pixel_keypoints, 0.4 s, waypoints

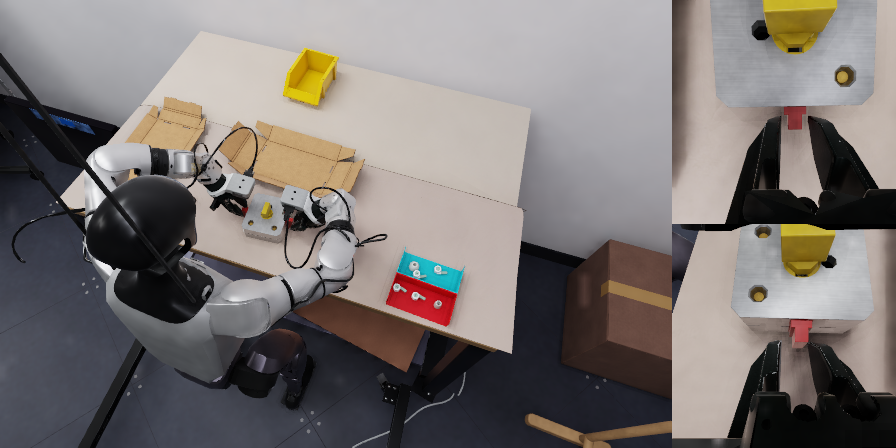R -101 -2 1050, -62 28 73, 23 -83 51, 22. L -235 -36 1066, 40 56 72, -27 83 -49, 21. Camera 937, 0 -50 -86

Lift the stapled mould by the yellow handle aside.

R476449412457494437458462434 L356404482384467476394438485
